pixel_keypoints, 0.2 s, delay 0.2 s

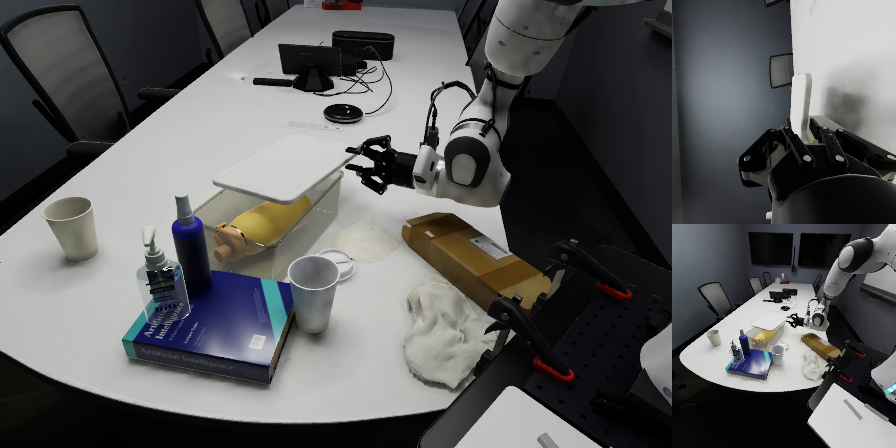R 35 -151 1051, -88 -25 40, -1 85 52, 39. Camera 610, 5 -82 -57

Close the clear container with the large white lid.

R556421516509385513509424516
